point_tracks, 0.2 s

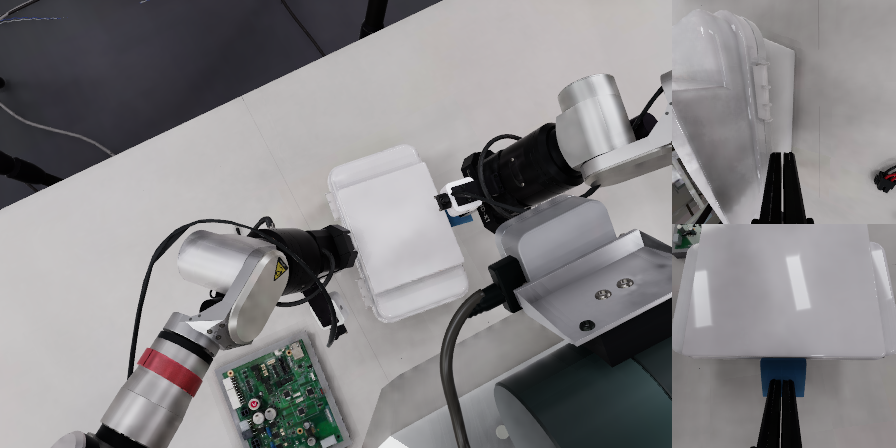R 200 -28 843, -47 33 82, -33 -93 18, 0. L 0 44 847, 49 -2 87, -80 38 46, 0. Camera 933, 0 -19 -98
0: (525.0, 174.7, 0.745)
1: (468.9, 212.0, 0.841)
2: (464.0, 200.0, 0.845)
10: (292.4, 258.2, 0.742)
11: (331.1, 254.8, 0.851)
12: (341.5, 250.2, 0.842)

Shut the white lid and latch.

0: (519.9, 177.2, 0.753)
1: (464.7, 214.0, 0.850)
2: (459.8, 202.1, 0.853)
10: (293.8, 258.0, 0.742)
11: (332.2, 254.8, 0.851)
12: (342.9, 250.1, 0.842)
